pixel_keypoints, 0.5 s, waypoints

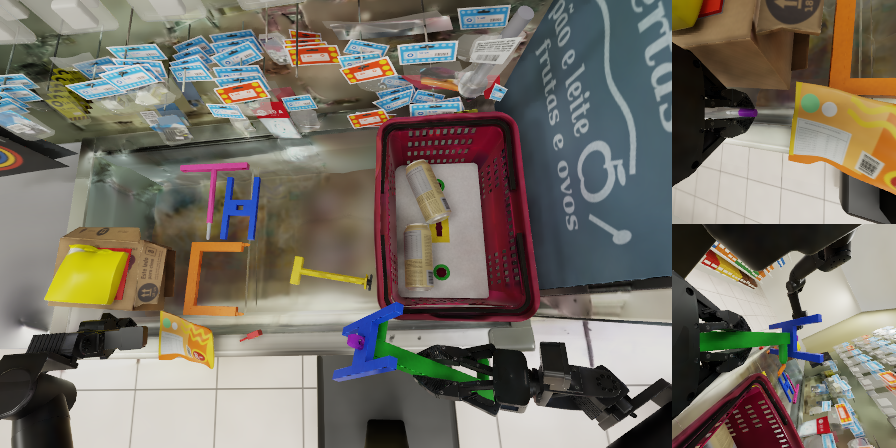R 148 249 586, -92 3 39, 22 -79 57, 29. L -548 281 903, -7 17 98, 6 98 -17, 16. Camera 882, -13 -23 -96

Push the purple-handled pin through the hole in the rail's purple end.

R648733504574726535575708505 L258671465287666471287653468
